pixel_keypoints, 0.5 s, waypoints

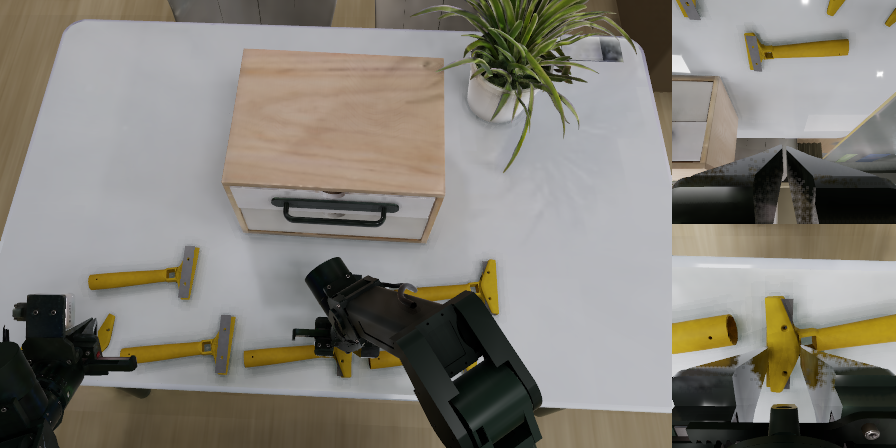R 12 207 931, -9 41 91, -100 -6 -7, 29. L -328 139 740, 1 -42 91, -100 -1 0, 3. Camera 969, -1 -39 -92

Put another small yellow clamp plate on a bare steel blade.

R515657498527683499489681498 L214746500235653500281654500
